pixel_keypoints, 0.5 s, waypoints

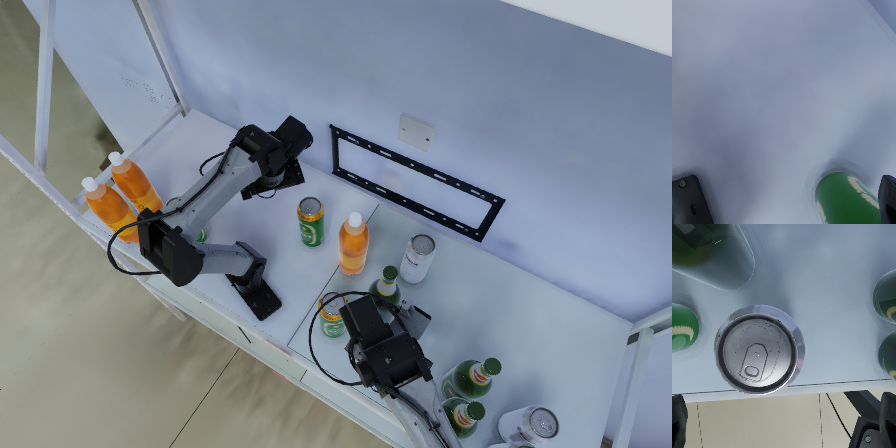R 102 243 801, 19 21 96, 83 49 -27, 95. L -158 -98 1011, -17 11 98, 94 -29 19, 97. Camera 1029, 0 -49 -87

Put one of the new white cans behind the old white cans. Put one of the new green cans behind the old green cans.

R541690517521659515573715511 L458433474489449468436450490
